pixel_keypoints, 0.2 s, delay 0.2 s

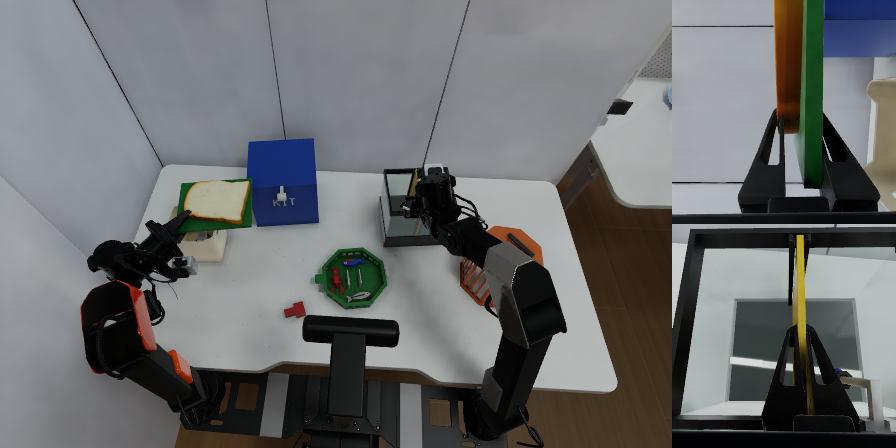R 208 -69 975, -4 -39 92, 100 -4 3, 5. L -323 -17 880, 55 -70 46, 0 55 83, 18. Camera 933, 0 -55 -84

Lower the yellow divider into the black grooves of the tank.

R597485501576459501592458501 L314547500357492492354484509
